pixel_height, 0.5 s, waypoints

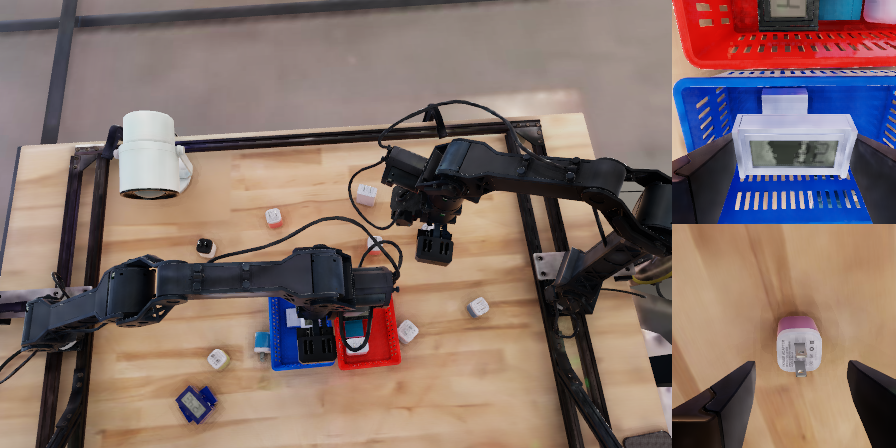R 179 875 307, 2 100 -1, 18 0 98, 49. L -48 870 144, -11 99 -3, 9 -2 -100, 58. Camera 942, 0 94 33, 100 0 0

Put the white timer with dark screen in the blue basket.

R429232029500496500501 L312315041500501505459
